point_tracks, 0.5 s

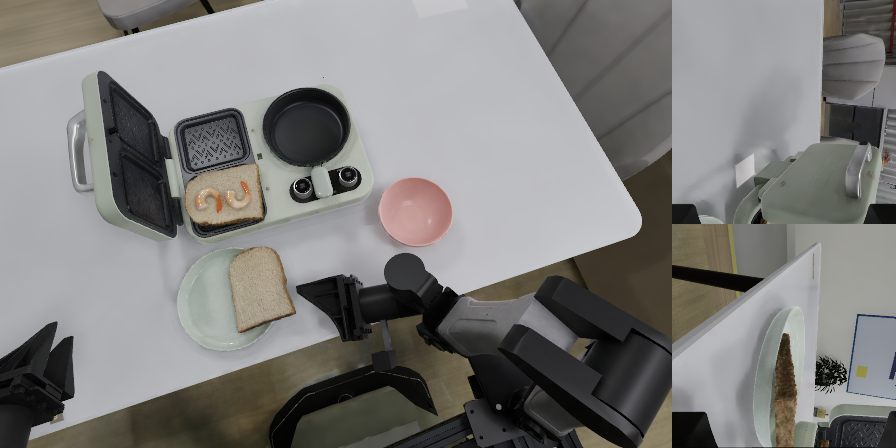R -48 110 690, -95 22 20, -25 -24 -94, 35. L -357 147 530, -29 -64 71, -13 -71 -69, 33. Camera 744, -1 -32 -95
0: (377.2, 275.5, 0.666)
1: (312.4, 291.1, 0.716)
2: (301.9, 287.9, 0.664)
10: (38.1, 431.2, 0.445)
11: (46.4, 327.2, 0.512)
12: (70.6, 348.3, 0.549)

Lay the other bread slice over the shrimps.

0: (380.7, 278.8, 0.667)
1: (316.0, 294.8, 0.717)
2: (305.7, 292.3, 0.665)
10: (37.9, 431.2, 0.445)
11: (46.6, 327.2, 0.513)
12: (70.5, 348.2, 0.549)
